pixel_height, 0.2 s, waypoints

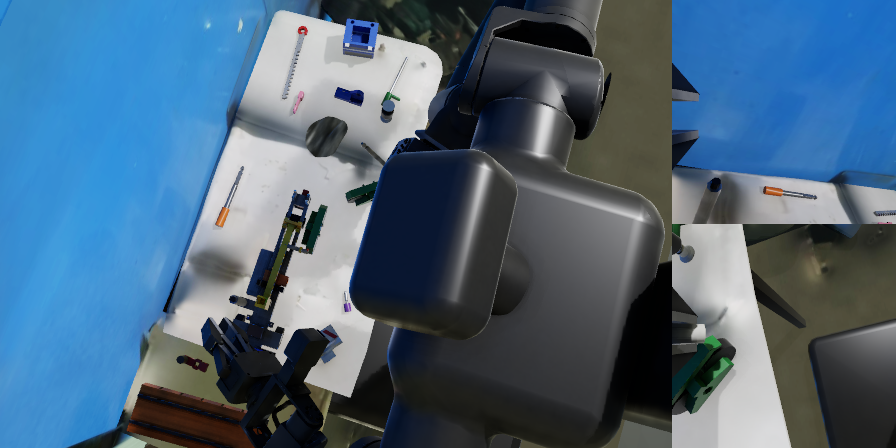R 111 1056 300, -14 97 21, -53 11 -84, 15. L -180 922 15, -59 42 69, 61 79 5, 22. Camera 1150, 0 98 19, 100 0 0

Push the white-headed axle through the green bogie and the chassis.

R391218082472490453485 L218330228500500500502
